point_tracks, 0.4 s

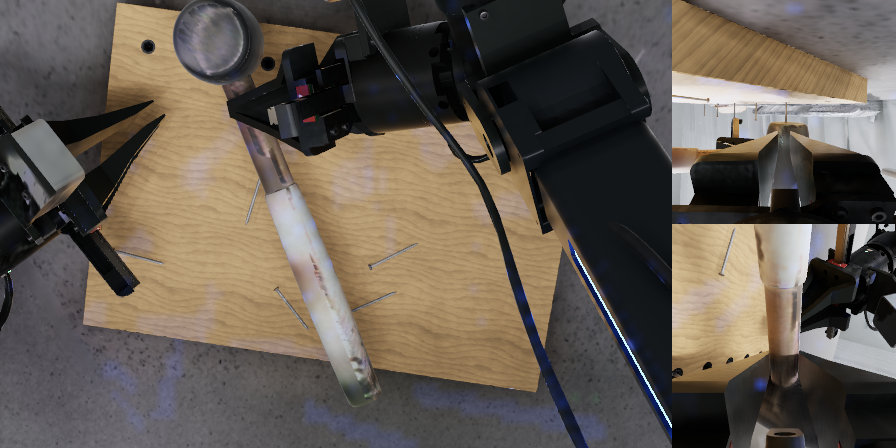R -51 -74 615, -85 6 52, -48 29 -83, 20. L -128 -69 652, 76 -60 24, -61 -79 -5, 9. Camera 708, -5 14 -99
0: (427.0, 79.3, 0.553)
1: (271.6, 100.3, 0.631)
2: (236.4, 112.4, 0.598)
10: (-9.0, 230.1, 0.623)
11: (129.8, 102.9, 0.651)
12: (157.5, 138.2, 0.652)

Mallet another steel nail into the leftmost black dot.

0: (418.9, 79.4, 0.523)
1: (249.1, 106.2, 0.595)
2: (230.1, 112.6, 0.578)
10: (-27.6, 259.6, 0.591)
11: (115.0, 142.4, 0.652)
12: (142.3, 162.7, 0.638)
